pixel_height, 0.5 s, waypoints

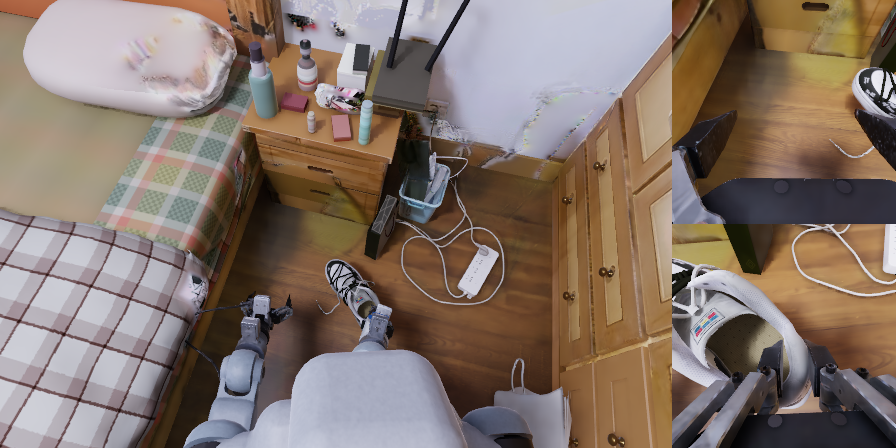R 149 1268 354, 21 77 60, 95 -1 -31, 20. L -176 1192 395, 10 56 83, 99 -2 -11, 101. Camera 1448, 1 88 47, 100 -1 0

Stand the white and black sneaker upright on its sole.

R379326120500500499480
